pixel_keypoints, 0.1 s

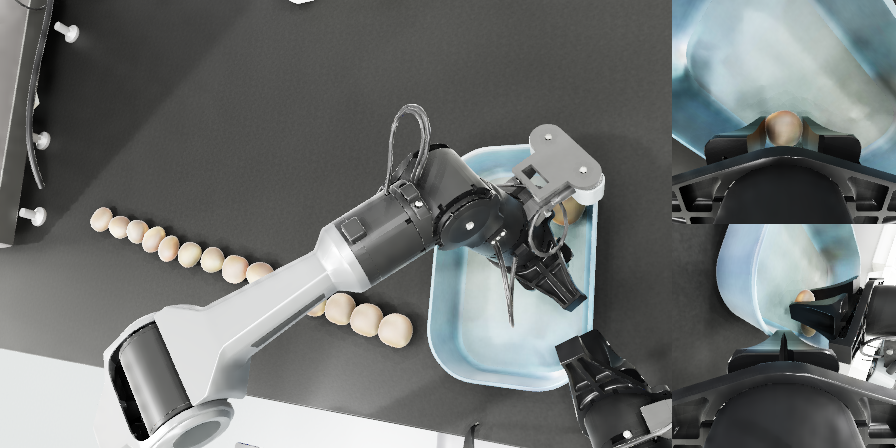R 231 110 579, 4 -55 83, -63 -67 -41, 0. L 213 30 663, 59 23 77, -46 -69 56, 36. Camera 693, -52 -23 -83

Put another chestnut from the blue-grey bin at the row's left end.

R801851500760693500750673500 L613488429668500425693536437
